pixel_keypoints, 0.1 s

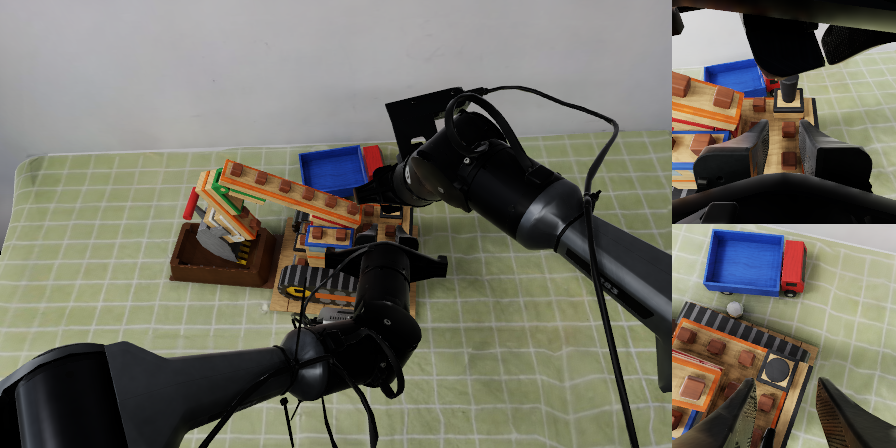R 86 -46 632, -8 6 99, 96 -25 10, 37. L 67 15 652, 11 -45 89, 99 7 -9, 24. Camera 711, -5 -54 -84

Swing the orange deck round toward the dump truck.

R590444493545457495585444493 L550590502569515500536511500
